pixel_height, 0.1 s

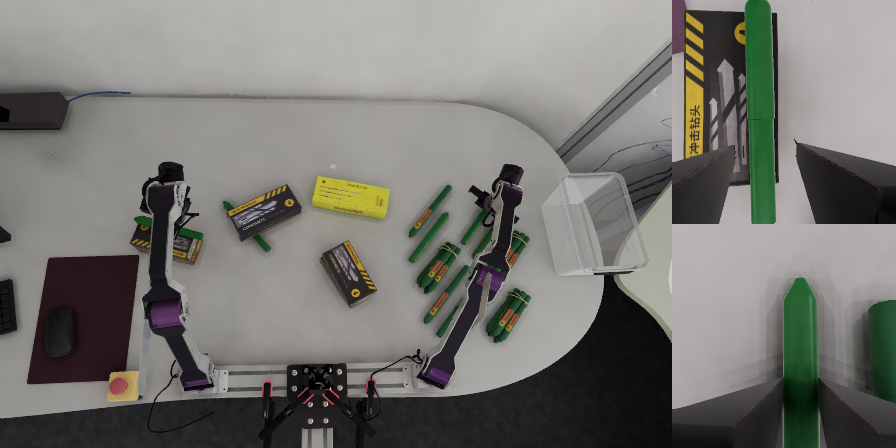R 544 1280 515, 19 96 23, 78 0 -63, 21. L -375 1150 403, -26 96 8, 27 -1 96, 38. Camera 1301, 5 94 33, 100 -5 0

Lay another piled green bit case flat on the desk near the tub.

R488209020500500500479 L174225147498499501501
